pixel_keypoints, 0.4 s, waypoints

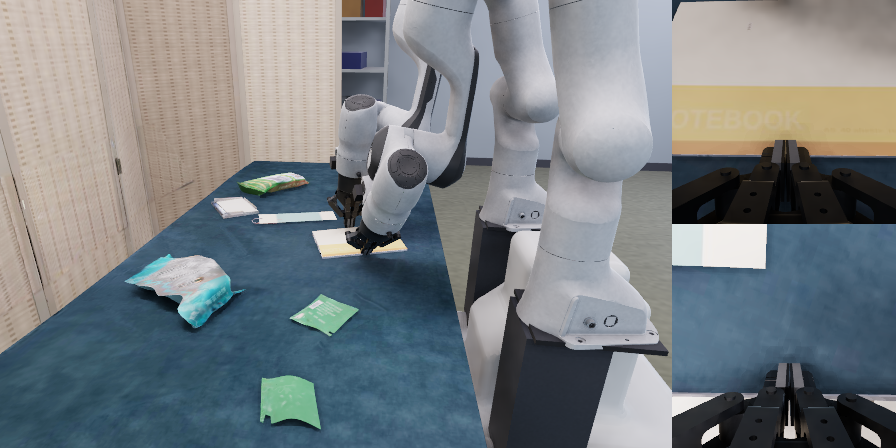R 35 -6 1204, -6 82 57, 98 -7 20, 1. L 71 56 1050, -15 46 87, 98 -7 21, 1. Camera 469, 0 -93 -38

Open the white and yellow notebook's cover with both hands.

R522417479515479478520479477 L542499505533535504527535505
